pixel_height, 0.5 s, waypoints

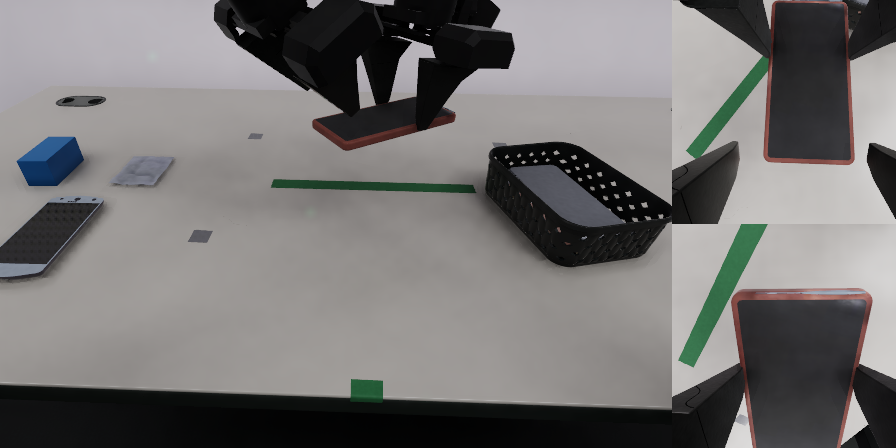R 71 157 424, -12 99 -8, 51 -1 -86, 68. L -10 126 383, 44 85 29, 54 1 -84, 78. Camera 302, 0 59 81, 100 -1 0

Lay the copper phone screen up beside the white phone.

R402108145500500500489 L331092176501503500501
